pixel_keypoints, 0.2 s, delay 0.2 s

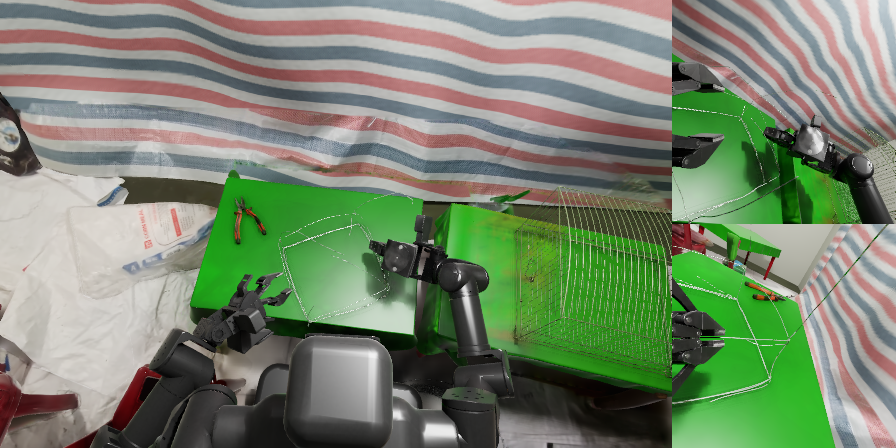R 117 66 1338, -73 -23 64, 65 7 76, 3. L -140 153 1127, 70 -45 56, 40 89 22, 44. Camera 1340, 1 -43 -90

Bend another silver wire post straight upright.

R570548500537532503539532497 L416599515455579524448545509
